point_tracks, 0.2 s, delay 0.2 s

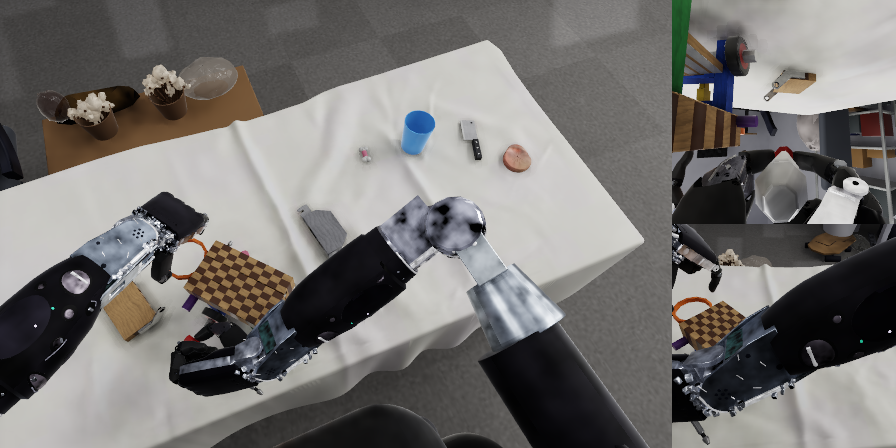R -206 173 619, -75 -22 63, -54 75 -38, 13, tips 27 24 142, 16 59 139, 2 26 75, -14 30 76, -32 34 79. L -238 42 672, -17 38 91, 45 -79 41, 72, tips -16 0 142, -7 94 137, 6 33 70, 22 35 69, 39 39 69. Camera 764, 1 -45 -89
0: (244.2, 381.6, 0.544)
1: (200.7, 334.3, 0.626)
2: (185.4, 353.8, 0.613)
3: (0.027, 0.024, 0.142)
4: (0.016, 0.059, 0.139)
5: (0.002, 0.026, 0.075)
6: (-0.014, 0.030, 0.076)
7: (-0.032, 0.034, 0.079)
10: (169.5, 221.1, 0.562)
11: (200.6, 227.1, 0.691)
12: (165.4, 275.5, 0.653)
13: (-0.016, 0.000, 0.142)
14: (-0.007, 0.094, 0.137)
15: (0.006, 0.033, 0.070)
16: (0.022, 0.035, 0.069)
17: (0.039, 0.039, 0.069)

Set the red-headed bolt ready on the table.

0: (222.7, 389.3, 0.622)
1: (180.8, 353.2, 0.699)
2: (173.0, 364.4, 0.691)
10: (169.5, 221.1, 0.562)
11: (201.8, 225.4, 0.692)
12: (164.0, 277.4, 0.651)
13: (-0.016, 0.001, 0.142)
14: (-0.007, 0.093, 0.137)
